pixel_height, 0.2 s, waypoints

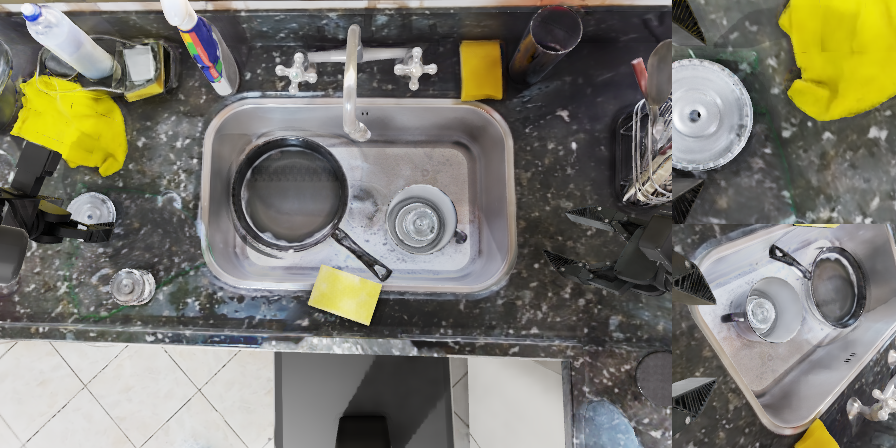R 310 736 78, -54 76 36, 54 -1 84, 67. L -515 846 125, 8 98 19, 92 0 -40, 108. Camera 1017, -6 99 13, 100 6 0

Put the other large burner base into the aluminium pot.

R562232282500500500501 L093217170499500500460
